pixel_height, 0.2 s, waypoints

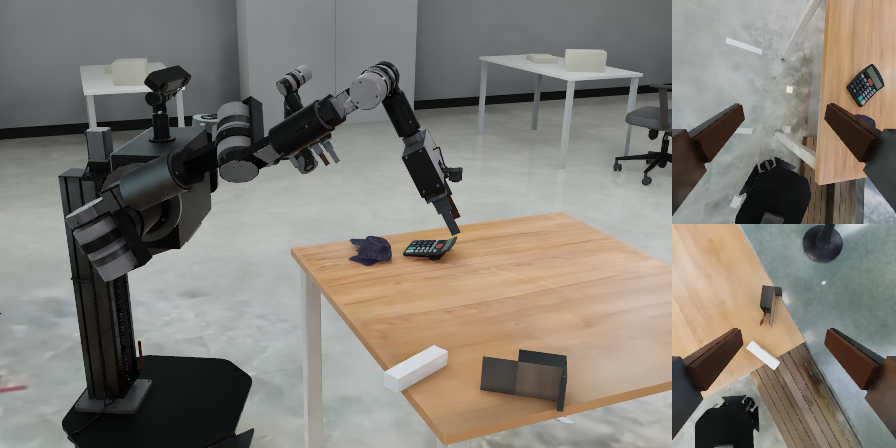R 218 453 1265, 46 88 -7, -16 0 -99, 74. L -17 644 2402, 54 84 -8, 41 -34 -84, 74. Base. Head -14 36. Camera 851, 0 34 94, 100 0 0

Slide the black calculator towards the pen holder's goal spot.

R454220398500500500500 L331161206 B510499505 E500500
